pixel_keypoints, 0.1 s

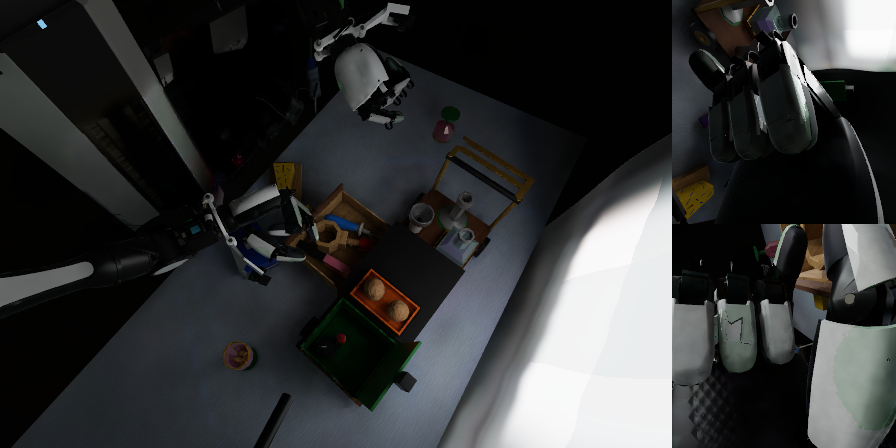R -54 38 649, 56 45 69, -62 79 -1, 23, tips 39 93 67, 40 44 72, 23 74 8, 39 72 -5, 53 72 -17. L 114 -236 697, 33 33 88, 19 90 -40, 44, tips 29 -107 73, 30 -37 76, 20 -74 9, 32 -73 -5, 47 -73 -20. Camera 717, 0 -41 -91

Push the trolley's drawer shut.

R423484496479515497461546497t500500500i500500500m500500500 L543254501561343499552302503t500500500i500499500
